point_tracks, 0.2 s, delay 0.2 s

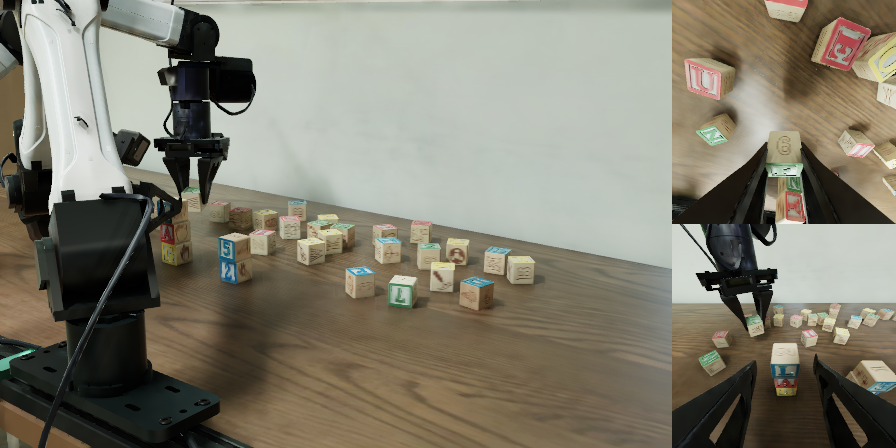R -242 -26 1083, 60 1 80, 79 16 -59, 59. L -218 -43 1221, -1 99 17, 99 3 -14, 29. Camera 341, 1 -97 -25
0: (83.8, 201.9, 0.987)
1: (139.9, 200.5, 1.107)
2: (178.2, 209.0, 1.060)
10: (192.5, 117.4, 1.201)
11: (209.8, 196.4, 1.217)
12: (179.0, 195.6, 1.224)

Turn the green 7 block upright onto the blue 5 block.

0: (105.0, 200.5, 0.906)
1: (144.3, 205.9, 1.032)
2: (194.7, 211.6, 0.998)
10: (135.1, 96.7, 1.106)
11: (163.3, 170.0, 1.174)
12: (140.5, 166.8, 1.184)
